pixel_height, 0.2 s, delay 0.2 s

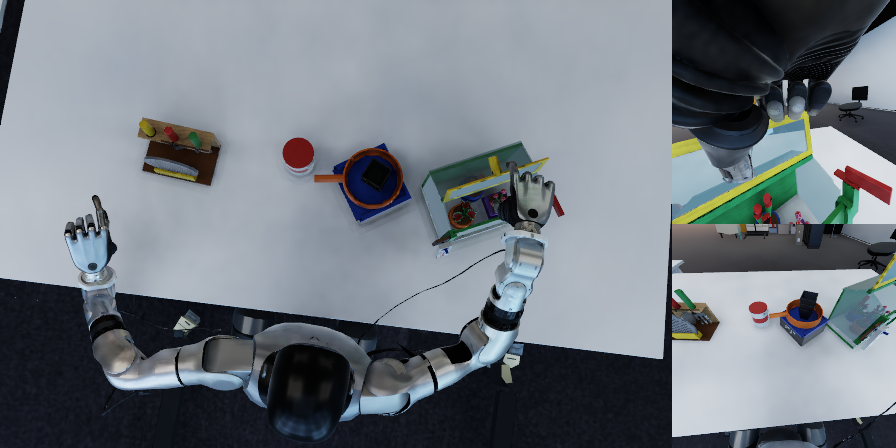R 293 1220 245, -15 92 36, -28 31 -91, 57, tips -17 -62 137, -17 -133 132, 0 -81 80, 14 -82 76, 29 -85 72. L -445 1323 224, -9 26 96, 10 -96 26, 53, tips -11 60 137, -13 125 133, 0 80 80, 14 84 74, 31 84 74. Camera 1461, 0 99 15, 100 0 0

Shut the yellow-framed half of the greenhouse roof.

R505186235501499500505t500500500i500500500 L097208138500500500499t500500500i500500500r500500500
